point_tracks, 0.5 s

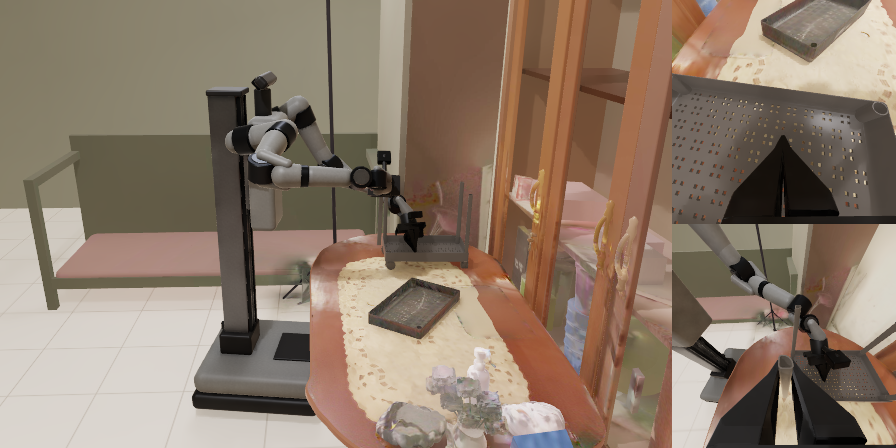R 148 -113 1933, -1 8 100, 100 1 1, 13. L 275 89 2064, 13 87 -48, -99 7 -15, 0. Base. Camera 842, 0 -94 -34
0: (384.9, 183.9, 1.813)
1: (376.4, 189.2, 1.933)
2: (386.4, 189.3, 1.933)
10: (408.3, 219.9, 2.121)
11: (412.2, 249.9, 2.063)
12: (417.7, 249.5, 2.066)
base: (0.000, 0.000, 0.000)

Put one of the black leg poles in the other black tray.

0: (385.4, 182.6, 1.809)
1: (379.2, 188.2, 1.929)
2: (385.3, 188.2, 1.929)
10: (407.7, 221.5, 2.127)
11: (411.1, 251.9, 2.071)
12: (416.6, 251.5, 2.074)
